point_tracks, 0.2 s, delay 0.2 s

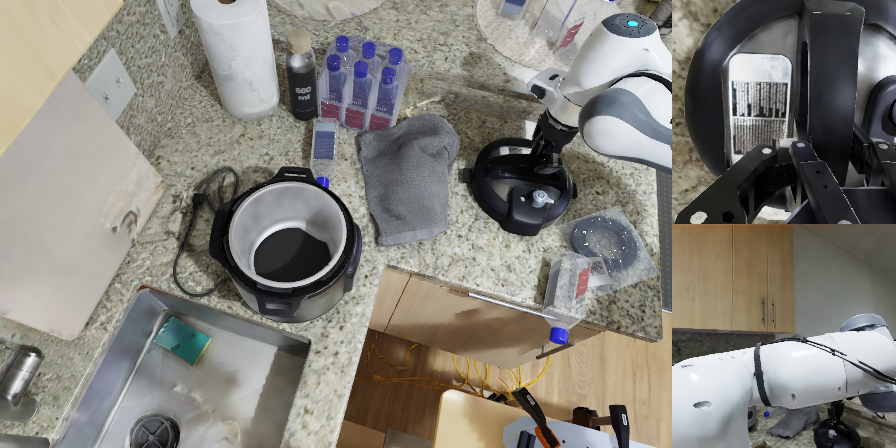R 428 -129 930, 1 46 89, -12 88 -46, 30. Camera 1014, 1 -45 -89
0: (558.8, 127.8, 0.824)
1: (532.9, 155.2, 0.942)
2: (535.0, 174.0, 0.919)

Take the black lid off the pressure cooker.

0: (551.4, 128.6, 0.827)
1: (524.4, 150.1, 0.952)
2: (528.3, 179.4, 0.917)
